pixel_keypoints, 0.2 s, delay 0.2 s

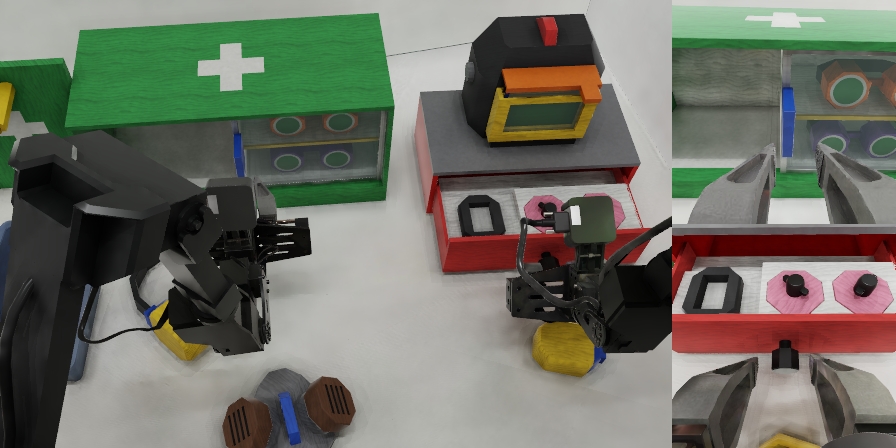R 262 57 898, -4 -20 98, 100 -5 4, 47. L -110 -42 864, -8 -73 68, 100 -6 6, 25. Camera 826, 0 -55 -83

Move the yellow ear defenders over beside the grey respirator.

R764632450693585457752580457 L368557451424466475359495496
